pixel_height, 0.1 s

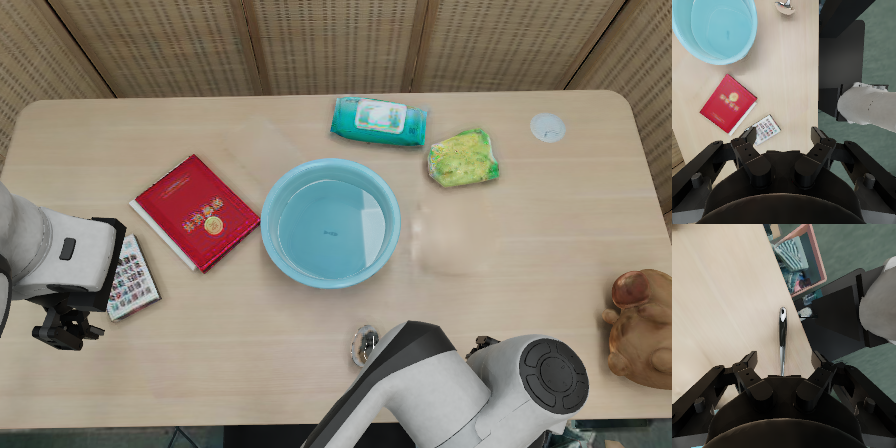R 198 786 26, -1 100 0, -39 0 -92, 85. L -304 585 130, 1 100 -3, -6 -3 -100, 85. Camera 884, -1 93 36, 100 1 0

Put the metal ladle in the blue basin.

R467386098500500499498
